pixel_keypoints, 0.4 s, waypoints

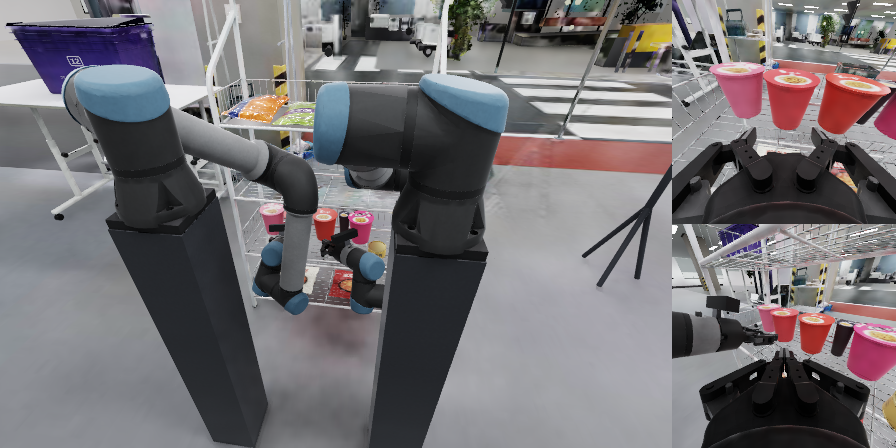R -36 71 1193, -52 -21 83, 84 -29 45, 1. L -187 55 1324, 7 -16 99, 100 -3 -7, 85. Camera 323, 0 -82 -57

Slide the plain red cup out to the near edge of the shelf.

R509545508490532508492531503 L452530506470520507445521505
